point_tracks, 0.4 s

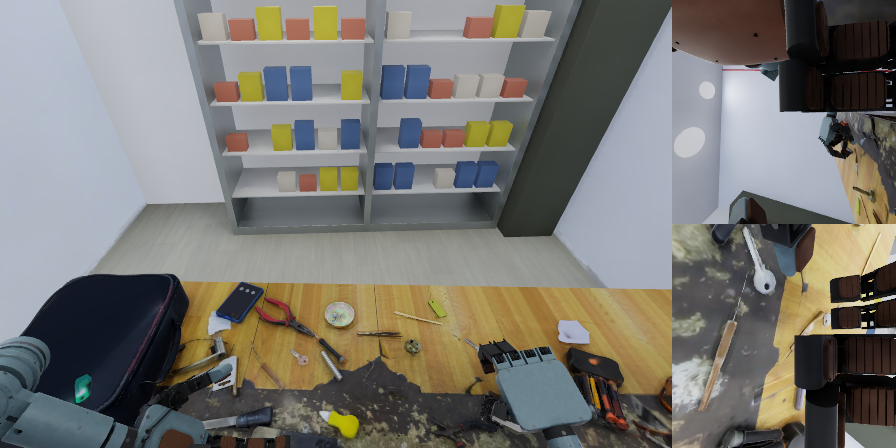R 306 307 624, 7 61 79, -29 77 -57, 35, tips -73 -75 107, -77 -119 114, -55 -132 113, -14 -81 61, 5 -92 52. L -128 262 443, 75 -63 -20, 65 76 8, 147, tips -82 47 121, -117 209 88, -93 223 82, -12 82 61, 8 92 53. Base. Camera 666, 0 -79 -61
0: (515.3, 365.1, 0.530)
1: (492.8, 367.0, 0.640)
2: (492.4, 396.7, 0.608)
3: (-0.073, -0.075, 0.107)
4: (-0.077, -0.119, 0.114)
5: (-0.055, -0.132, 0.113)
6: (-0.014, -0.081, 0.061)
7: (0.005, -0.092, 0.052)
10: (186.0, 455.0, 0.467)
11: (283.2, 455.1, 0.450)
12: (202.2, 369.9, 0.436)
13: (-0.082, 0.047, 0.121)
14: (-0.117, 0.209, 0.088)
15: (-0.093, 0.223, 0.082)
16: (-0.012, 0.082, 0.061)
17: (0.008, 0.092, 0.053)
base: (0.000, 0.000, 0.000)

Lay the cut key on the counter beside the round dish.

0: (528.0, 376.3, 0.532)
1: (504.1, 375.5, 0.643)
2: (504.0, 406.0, 0.611)
3: (-0.074, -0.075, 0.107)
5: (-0.055, -0.131, 0.113)
10: (185.9, 454.9, 0.466)
11: (283.1, 455.2, 0.450)
12: (202.3, 369.8, 0.436)
15: (-0.092, 0.222, 0.082)
